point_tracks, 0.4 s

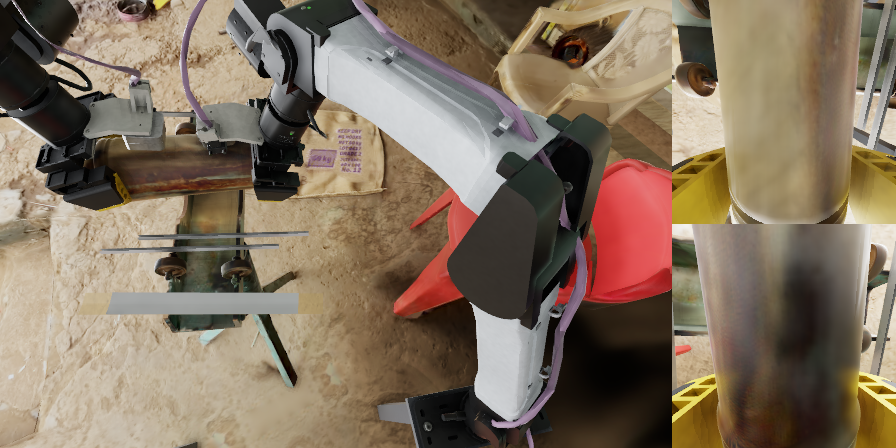R -111 -91 511, -44 36 82, -17 -93 32, 85. L -291 -73 464, 17 44 88, 20 86 -47, 84. Camera 1278, 8 -48 -88
0: (288.0, 113.9, 0.413)
1: (265.9, 195.2, 0.494)
2: (259.2, 134.8, 0.528)
10: (42.6, 105.7, 0.359)
11: (120.5, 202.5, 0.440)
12: (127.8, 142.7, 0.489)

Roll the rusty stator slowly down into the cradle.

0: (292.5, 117.3, 0.406)
1: (266.0, 185.2, 0.494)
2: (263.2, 147.8, 0.515)
10: (49.1, 108.4, 0.361)
11: (127.6, 192.3, 0.450)
12: (133.5, 155.7, 0.481)
